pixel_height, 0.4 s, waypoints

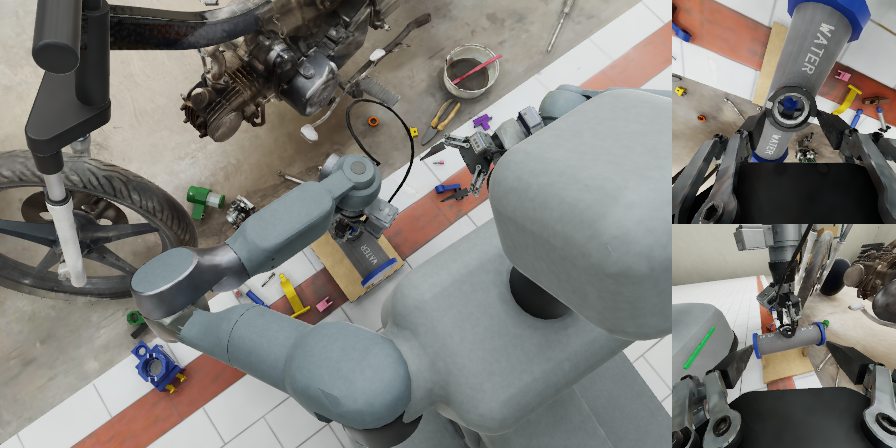R 200 1077 373, -86 35 -37, -39 2 92, 101. L 29 1180 300, -1 100 -1, -52 -1 -85, 67. Camera 1376, 0 97 25, 100 0 0

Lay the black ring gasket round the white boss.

R431181299500500500501 L349227192500501500459
